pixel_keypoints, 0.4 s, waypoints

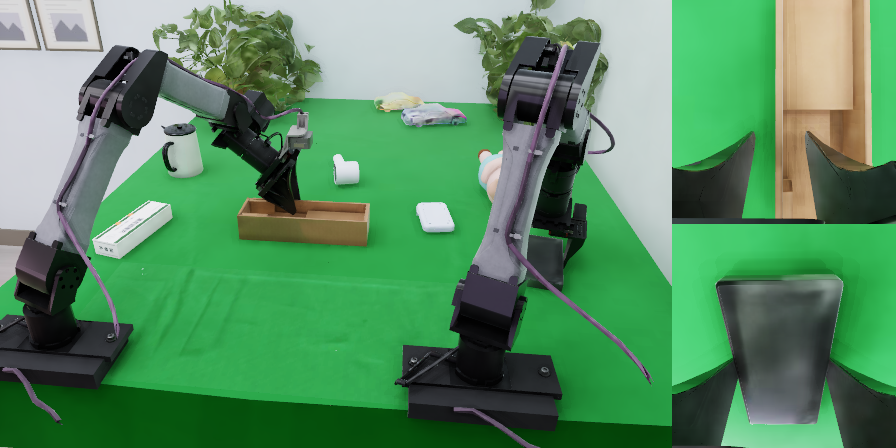R 384 59 1055, 10 73 68, 94 16 -30, 79. L -86 -47 1174, 77 60 23, -12 48 -87, 47. Camera 584, -1 -87 -49

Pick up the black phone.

R714451485688514487721522498 L410396486455460486461434490
